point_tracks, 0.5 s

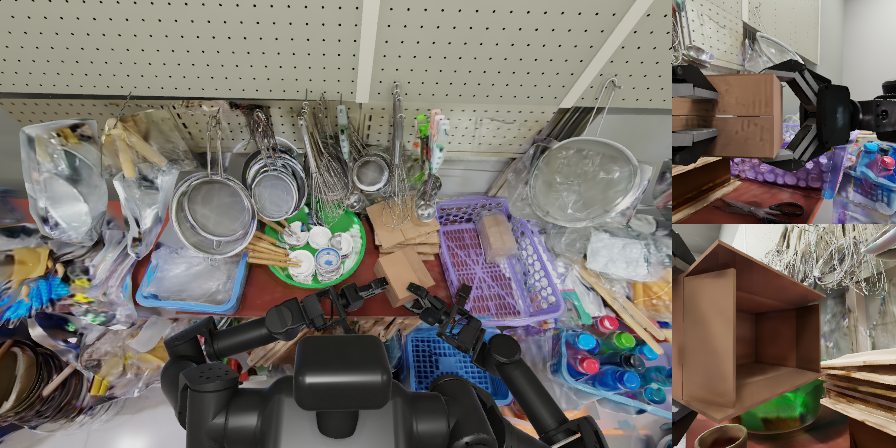R 196 196 996, -81 -52 26, -6 52 85, 92. L 133 178 999, 91 -32 27, -7 51 86, 29. Camera 1172, 1 -49 -87
0: (440.0, 315.6, 0.965)
1: (407.9, 284.2, 0.948)
2: (399.0, 297.8, 1.043)
10: (344.6, 300.6, 0.967)
11: (380.1, 287.9, 1.020)
12: (383.1, 281.8, 0.979)

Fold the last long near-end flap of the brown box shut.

0: (440.2, 315.5, 0.961)
1: (407.5, 284.6, 0.947)
2: (399.3, 297.1, 1.036)
10: (328.7, 305.2, 0.958)
11: (365.4, 292.0, 1.010)
12: (367.7, 286.4, 0.971)
